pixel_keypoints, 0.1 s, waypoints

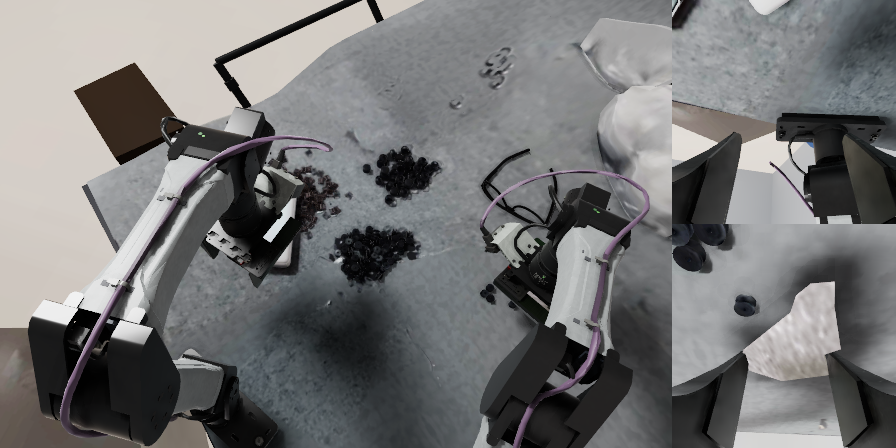R 360 144 805, 4 48 88, 74 -60 30, 65. L -151 61 715, 0 45 90, 83 50 -25, 82. Camera 814, 0 -43 -90

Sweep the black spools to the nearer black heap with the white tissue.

R729583515689641517715593514 L385508501428585501377533500
